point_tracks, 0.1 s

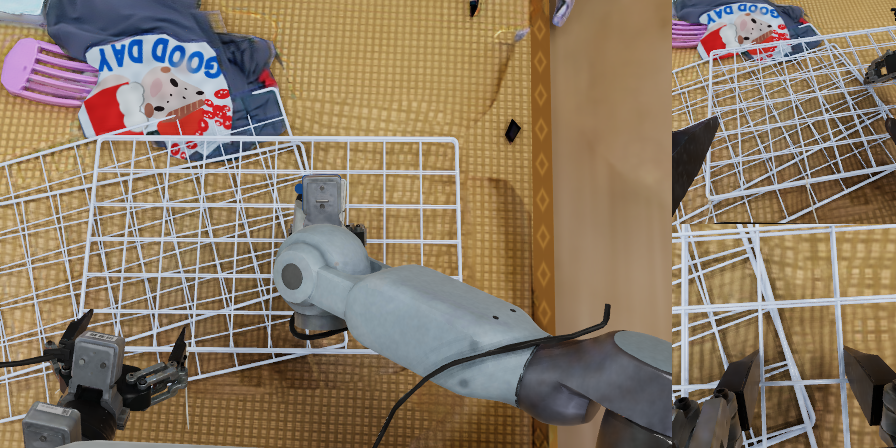R -10 9 1222, 2 -12 99, 100 0 -2, 53. L -213 103 985, 15 -57 81, 98 18 -5, 101. Camera 1203, 0 -31 -95
0: (326.0, 243.8, 1.103)
1: (301.9, 231.0, 1.223)
2: (355.9, 230.8, 1.222)
10: (99.3, 400.1, 0.888)
11: (193.6, 329.4, 0.981)
12: (84.6, 308.9, 0.988)

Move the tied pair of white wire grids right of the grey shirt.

0: (320.2, 235.5, 1.093)
1: (310.3, 221.6, 1.212)
2: (333.9, 221.6, 1.211)
